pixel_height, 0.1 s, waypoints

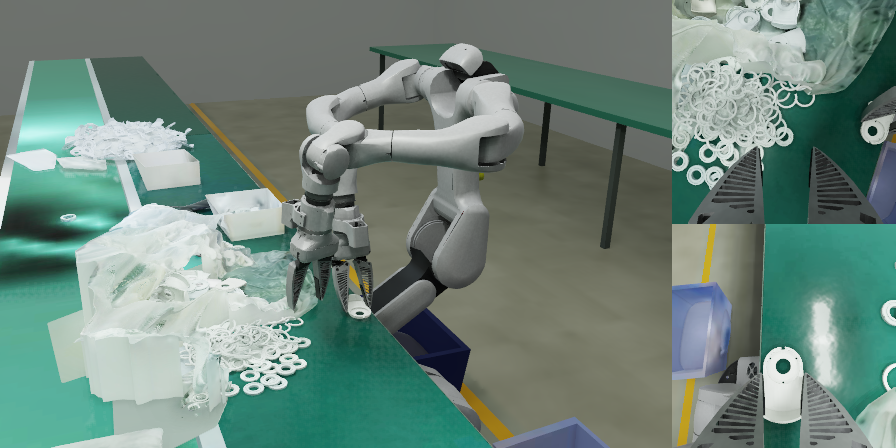R 50 787 1587, 12 96 -26, -94 3 -34, 50. L -65 691 1424, -12 98 13, 76 1 65, 66. Camera 810, 0 34 94, 100 0 0

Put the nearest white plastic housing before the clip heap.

R357304022500500500514 L306298119501500499499
